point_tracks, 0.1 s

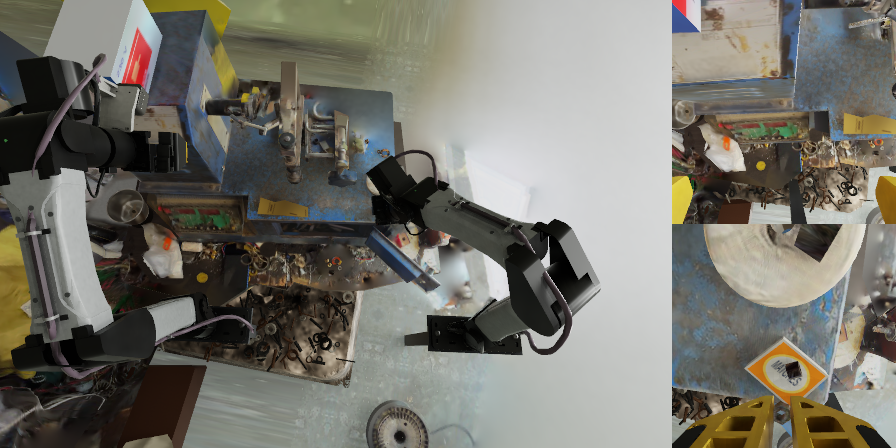R 125 -33 881, -8 1 100, 99 -11 8, 7. L -326 -128 631, 4 -17 99, 100 5 -3, 94. Camera 1132, 1 -32 -95
0: (400.1, 207.3, 0.762)
1: (381.9, 210.8, 0.880)
2: (392.7, 209.7, 0.882)
10: (101.6, 147.5, 0.512)
11: (180.6, 151.9, 0.629)
12: (116.2, 148.8, 0.632)

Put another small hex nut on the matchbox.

0: (399.9, 209.7, 0.767)
1: (384.4, 211.5, 0.887)
2: (393.5, 210.8, 0.888)
10: (101.5, 147.4, 0.512)
11: (180.5, 151.8, 0.629)
12: (116.2, 148.7, 0.632)
